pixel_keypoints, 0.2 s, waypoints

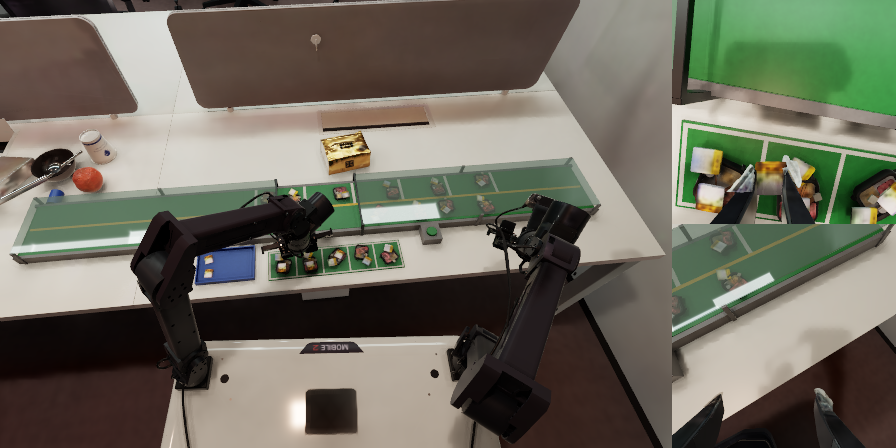R 417 38 809, 26 -7 96, 91 35 -22, 57. L -97 64 933, -8 29 95, 96 -22 15, 19. Camera 866, 1 -54 -84

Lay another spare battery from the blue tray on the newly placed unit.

R700537500667515501705536499 L477517497479533496471537499
